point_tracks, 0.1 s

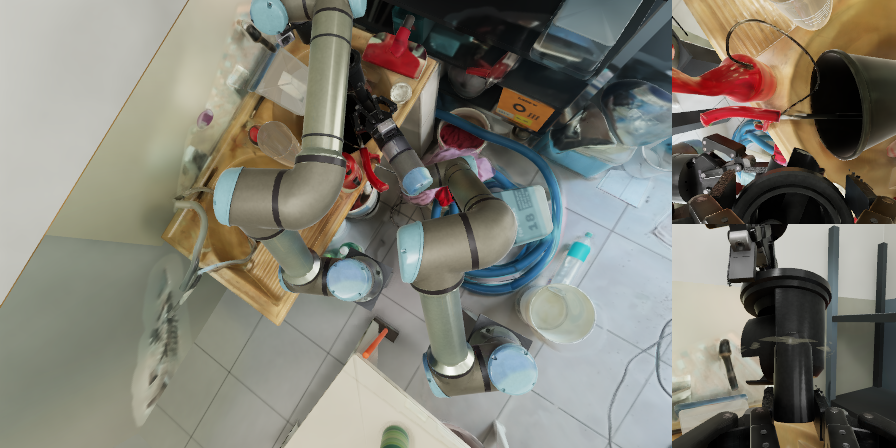R 77 -369 1020, -48 -85 23, 85 -51 -13, 32. L -8 -418 956, 37 42 83, -25 -81 53, 88. Camera 1407, -23 -13 -97
0: (383.4, 129.9, 0.993)
1: (354.8, 102.4, 1.024)
2: (370.3, 92.4, 1.017)
10: (314.6, 32.3, 0.857)
11: (328.4, 59.5, 0.985)
12: (338.1, 82.5, 0.928)

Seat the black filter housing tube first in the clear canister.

0: (383.4, 129.9, 0.993)
1: (359.6, 99.3, 1.022)
2: (365.5, 95.5, 1.019)
10: (314.4, 32.1, 0.856)
11: (328.7, 60.3, 0.981)
12: (337.9, 81.2, 0.929)
